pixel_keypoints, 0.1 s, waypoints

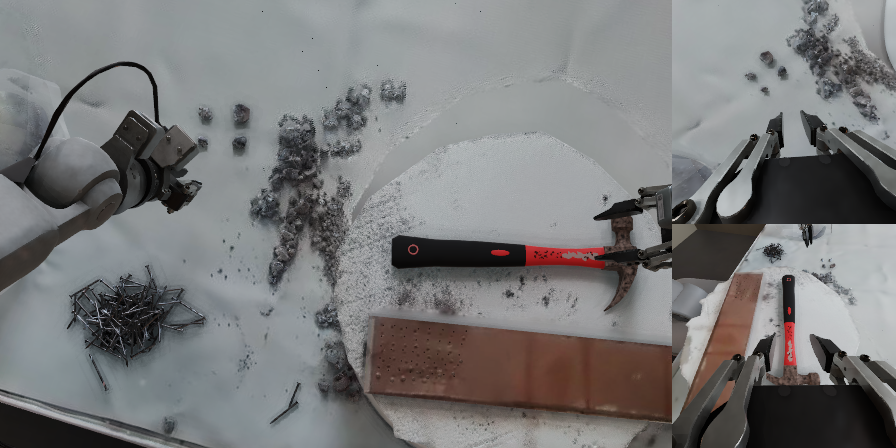R 320 16 1122, -70 17 69, 4 -96 28, 49. L -200 -59 1278, 25 -4 97, 75 65 -17, 24. Camera 1288, 0 -28 -96

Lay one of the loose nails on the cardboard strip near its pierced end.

R857494500766565499763476500 L310516484361536484345502485
